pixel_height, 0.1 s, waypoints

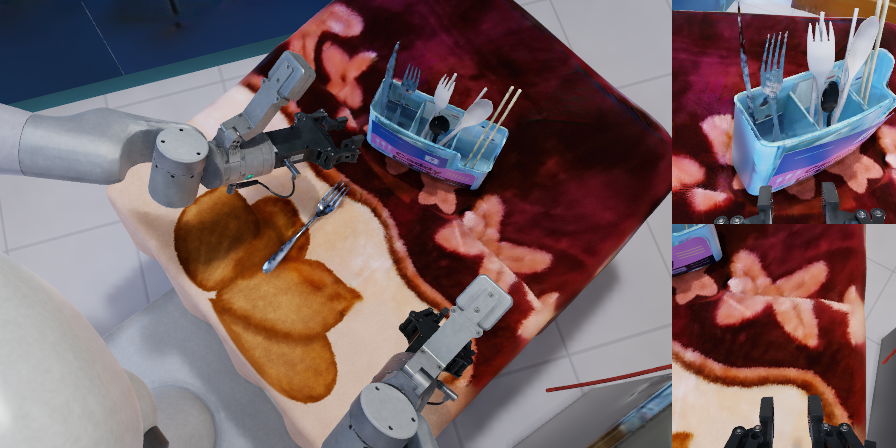R 139 849 131, 43 74 51, 76 0 -65, 22. L 13 888 402, 77 49 41, 56 -21 -80, 32. Camera 1020, 0 96 29, 100 0 0

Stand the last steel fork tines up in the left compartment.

R449325171500500500501 L340145123480510514501
